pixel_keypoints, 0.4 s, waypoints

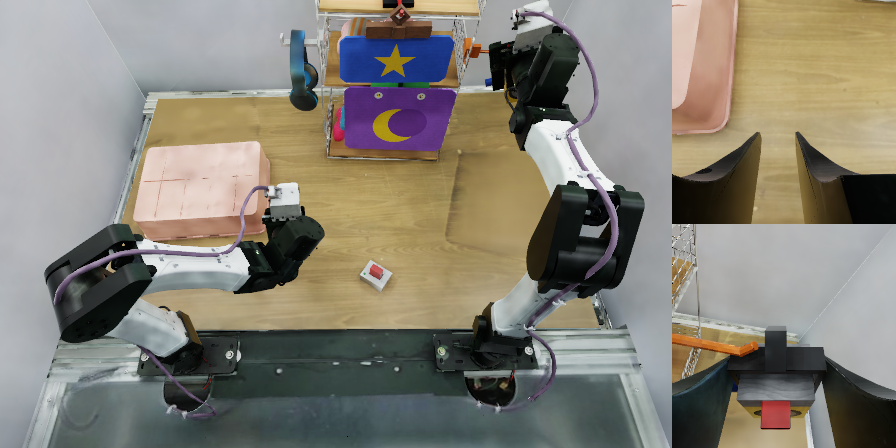R 374 -338 813, 9 -82 57, 93 -14 -35, 72. L -102 -1 895, -4 -60 80, 100 -6 0, 29. Camera 861, -2 -49 -87

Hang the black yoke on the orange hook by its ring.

R690309504666259495693249513 L452553500466498500444500500
